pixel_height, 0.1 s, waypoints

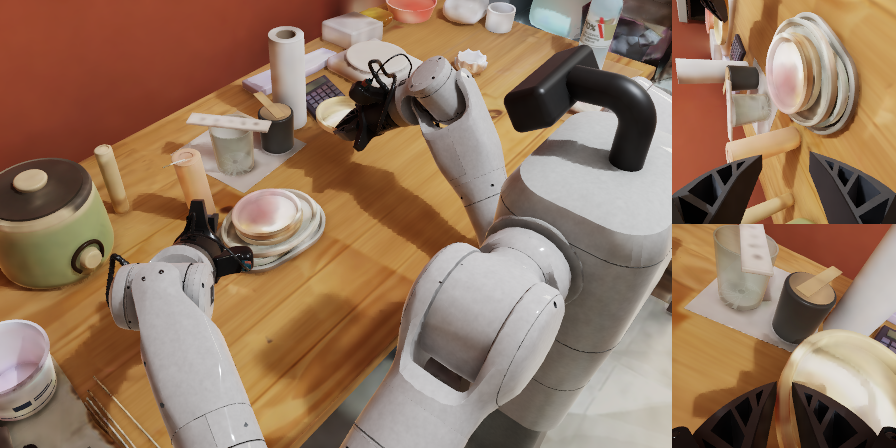R 16 700 1012, -68 59 42, 32 -28 91, 12. L -185 660 669, 2 50 87, -1 87 -50, 44. Camera 810, 0 69 73, 100 -1 0

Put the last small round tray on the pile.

R340131112501498501488 L212238150500500500501
